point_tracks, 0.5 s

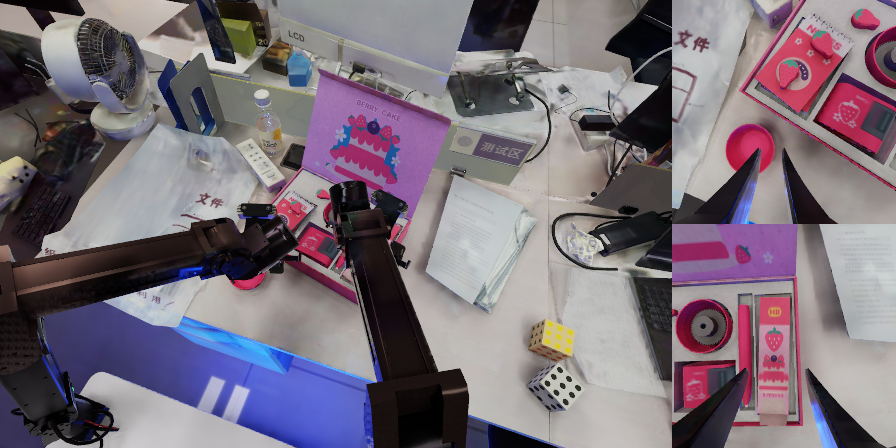R 77 48 720, 26 13 96, 83 47 -29, 59. L -157 67 738, -6 2 100, 100 5 6, 21. Camera 756, 0 -52 -85
0: (361.6, 242.4, 0.606)
1: (356.7, 237.6, 0.732)
2: (389.3, 256.3, 0.709)
10: (252.0, 260.4, 0.618)
11: (272.0, 256.0, 0.739)
12: (252.6, 255.2, 0.736)

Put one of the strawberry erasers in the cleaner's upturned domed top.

0: (361.6, 242.6, 0.606)
1: (356.9, 237.8, 0.732)
2: (389.2, 256.4, 0.709)
10: (248.8, 216.0, 0.630)
11: (278.8, 229.1, 0.746)
12: (252.0, 223.2, 0.751)
